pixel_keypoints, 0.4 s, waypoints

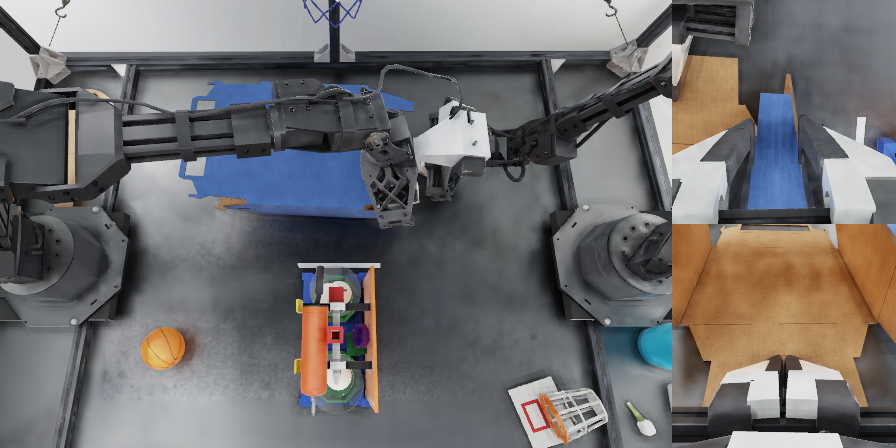R 108 -115 736, -86 4 51, 11 -96 25, 0. L 101 -48 605, 29 27 92, 2 96 -29, 24. Camera 688, -1 -29 -96

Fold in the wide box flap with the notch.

R622399504557420505558405506 L552397510565462511564433505
